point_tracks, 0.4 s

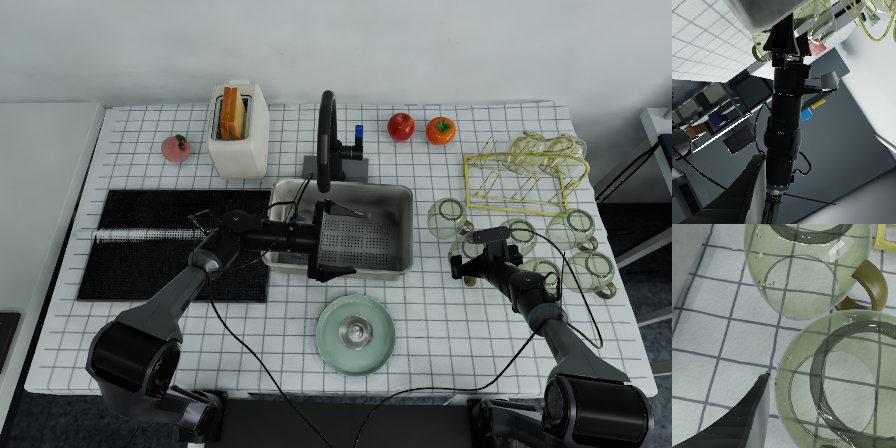R 318 69 912, -9 -23 97, 98 -18 5, 99. L 33 36 750, 97 9 23, 13 -98 -14, 99. Camera 937, -2 -42 -91
0: (499.4, 272.0, 0.796)
1: (448.9, 258.4, 0.909)
2: (498.7, 249.1, 0.915)
10: (290.5, 237.4, 0.723)
11: (357.6, 211.7, 0.742)
12: (349.3, 273.1, 0.759)

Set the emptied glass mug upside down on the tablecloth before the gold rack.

0: (505.7, 270.9, 0.764)
1: (452.3, 256.3, 0.877)
2: (503.9, 246.3, 0.883)
10: (290.5, 237.4, 0.723)
11: (357.5, 211.6, 0.742)
12: (349.3, 273.2, 0.758)
